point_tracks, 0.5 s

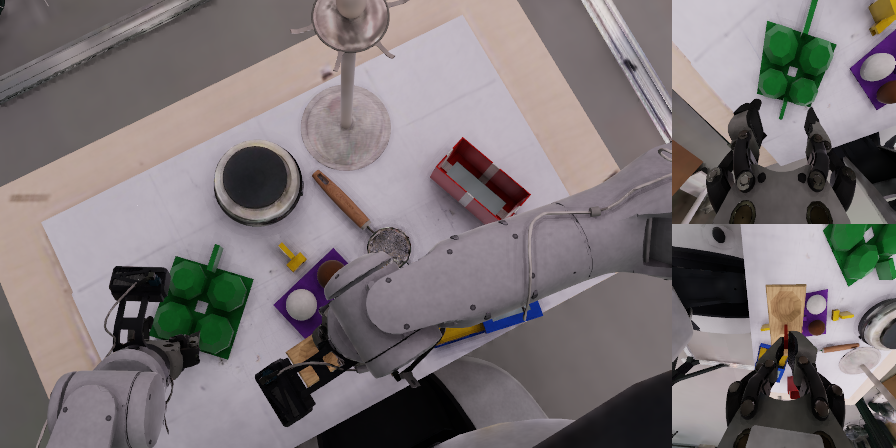R 2 153 840, -17 29 94, -55 -82 15, 5. L -228 160 906, 1 -12 99, 100 1 -1, 56. Camera 1024, 0 -18 -98
0: (355.9, 329.1, 0.727)
1: (342.9, 350.0, 0.838)
2: (332.3, 333.7, 0.842)
10: (147.0, 367.9, 0.787)
11: (199.7, 339.0, 0.906)
12: (145.7, 338.2, 0.906)

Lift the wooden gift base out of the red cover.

0: (313.2, 376.5, 0.737)
1: (305.2, 389.1, 0.849)
2: (296.6, 376.3, 0.852)
10: (147.1, 367.7, 0.787)
11: (200.1, 338.8, 0.906)
12: (145.5, 338.0, 0.906)
